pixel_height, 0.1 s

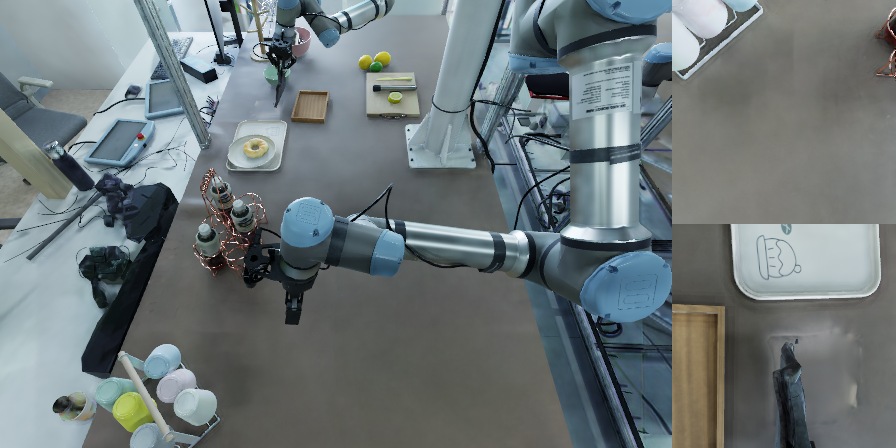R -266 839 1411, -25 97 3, -96 -25 9, 10. L -116 722 311, -21 98 1, 1 -1 100, 87. Camera 1009, -2 82 58, 100 3 0

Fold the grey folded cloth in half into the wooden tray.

R280070180500500500490
